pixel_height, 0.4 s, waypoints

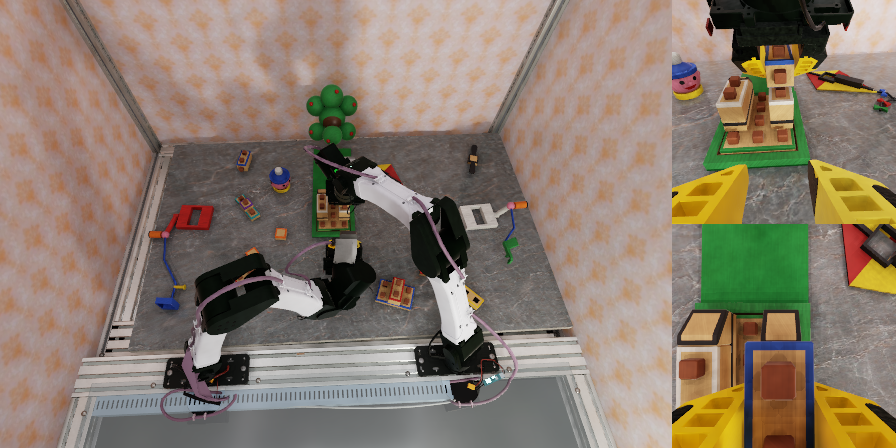R 26 856 613, 0 89 46, 100 -1 2, 31. L 23 864 467, 2 24 97, 100 0 -2, 37. Camera 956, 0 85 52, 100 0 0

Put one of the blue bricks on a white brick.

R345195108503501500469 L344243092500500500499
